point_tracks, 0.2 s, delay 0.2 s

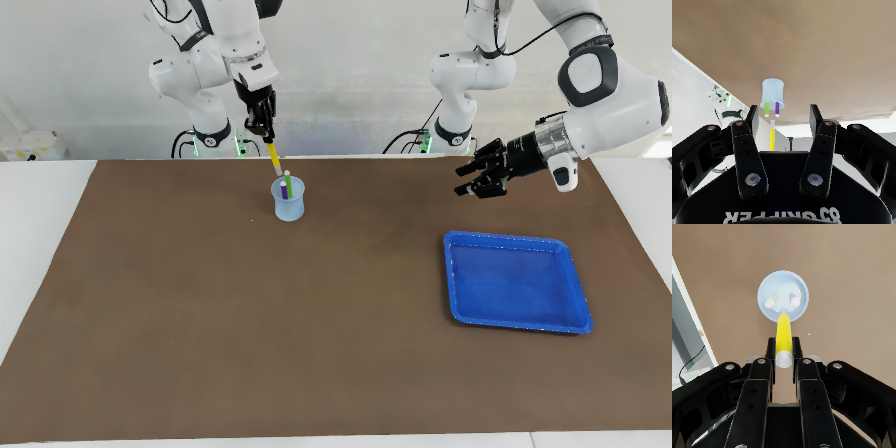R -159 -207 906, 9 61 79, -23 78 -58, 16. L 265 -91 816, -69 28 66, -24 78 -58, 53. Camera 878, 1 -60 -80
0: (255.3, 91.1, 0.811)
1: (271.0, 131.2, 0.916)
2: (265.9, 141.0, 0.895)
10: (517.6, 158.8, 0.736)
11: (459.8, 193.6, 0.795)
12: (461.5, 169.0, 0.837)

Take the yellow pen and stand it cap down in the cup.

0: (261.3, 111.6, 0.854)
1: (274.6, 149.7, 0.955)
2: (272.0, 155.2, 0.943)
10: (517.7, 158.7, 0.736)
11: (459.9, 193.6, 0.795)
12: (461.5, 169.1, 0.837)
